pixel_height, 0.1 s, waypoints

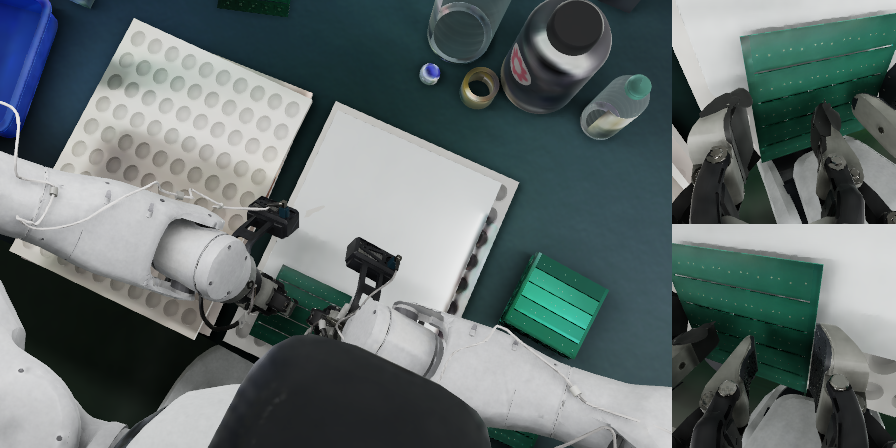R -13 1213 41, -33 93 15, 85 36 -39, 38. L -87 1212 76, 33 93 -16, 85 -36 -39, 39. Camera 1255, 0 99 15, 100 0 0

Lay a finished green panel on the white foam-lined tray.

R316324036501500501499 L269303038500501498498
